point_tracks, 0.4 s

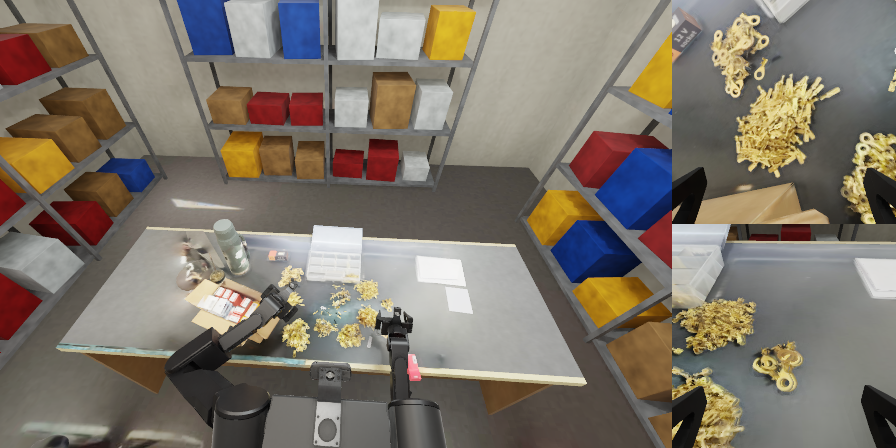R 236 377 1148, 6 -40 92, 100 4 -5, 99. L -216 314 1114, 7 15 99, 74 65 -15, 99. Camera 1156, 0 -70 -71
0: (396.1, 335.5, 1.038)
1: (377.8, 312.7, 1.151)
2: (406.3, 314.2, 1.145)
10: (274.7, 305.1, 0.995)
11: (293.6, 311.2, 1.105)
12: (272.9, 290.8, 1.123)

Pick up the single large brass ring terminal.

10: (278.0, 293.8, 1.033)
11: (290.6, 300.9, 1.139)
12: (281.3, 289.6, 1.156)
